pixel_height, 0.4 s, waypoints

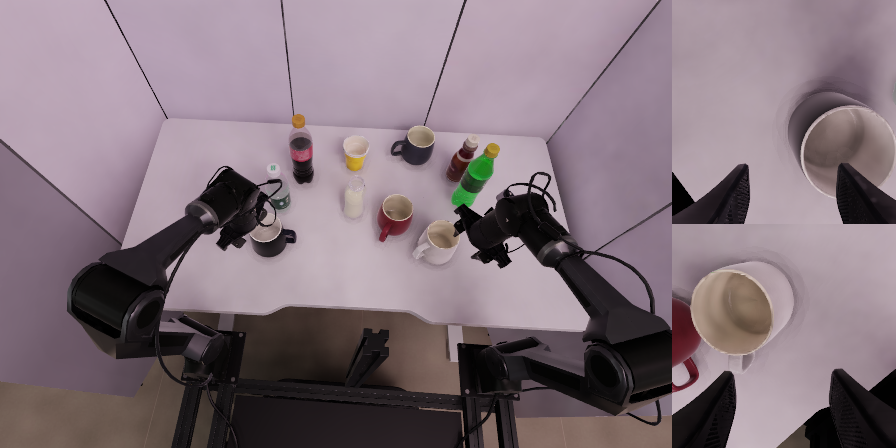R 302 746 342, -4 98 19, 56 18 -81, 51. L -186 773 380, -12 98 14, 56 -5 83, 49. Camera 925, 2 89 46, 100 -2 0

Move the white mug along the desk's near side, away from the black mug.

R457235151478534497499 L214225199533553498501
